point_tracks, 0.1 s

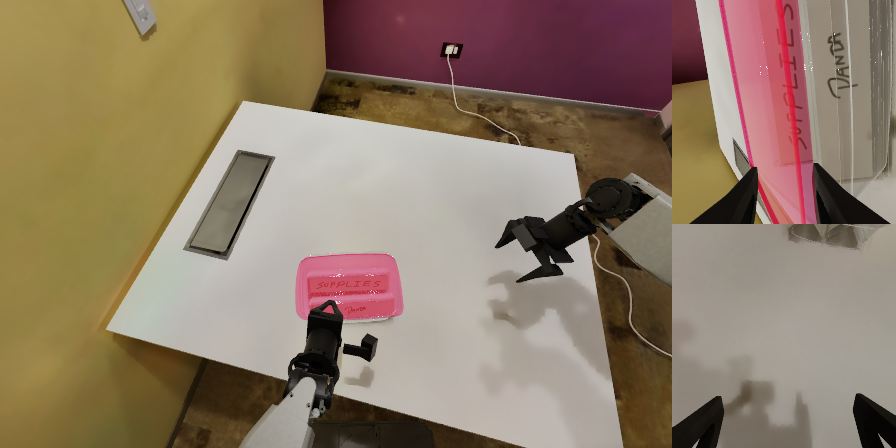R 368 79 696, -47 58 67, -28 -82 51, 79. L -11 189 724, 16 -39 91, -9 91 41, 34. Base. Head 0 58. Camera 838, -1 -53 -85
0: (564.7, 229.3, 0.615)
1: (524.9, 283.1, 0.671)
2: (498.9, 241.8, 0.721)
10: (319.7, 351.3, 0.615)
11: (329.7, 320.4, 0.735)
12: (331.8, 300.7, 0.713)
base: (0.000, 0.000, 0.000)
head: (0.000, 1.016)

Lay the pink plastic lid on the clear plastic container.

0: (564.7, 229.3, 0.615)
1: (525.0, 283.2, 0.670)
2: (498.9, 241.7, 0.721)
10: (318.6, 357.8, 0.610)
11: (329.0, 326.0, 0.730)
12: (331.2, 306.2, 0.709)
